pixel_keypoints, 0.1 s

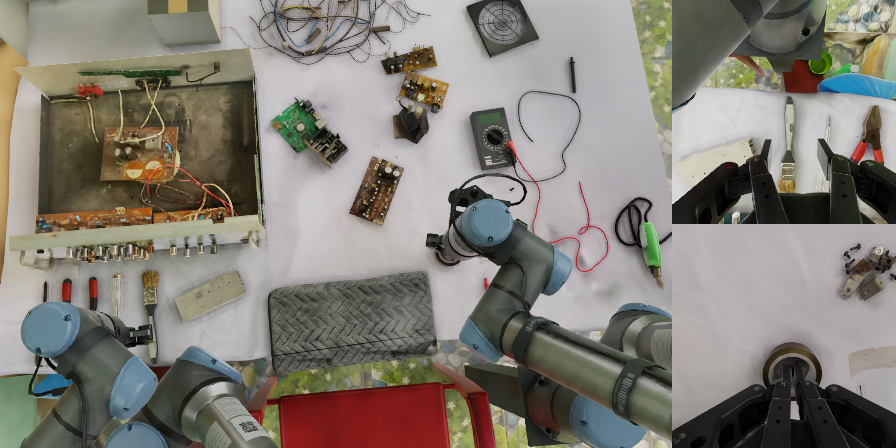R 245 58 1208, 0 20 98, 98 18 -4, 6. L -388 223 1068, 1 27 96, -99 16 -3, 48. Camera 1222, 0 -20 -98

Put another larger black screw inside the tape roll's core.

R626527503609539503617543503 L271668500281680500313672500
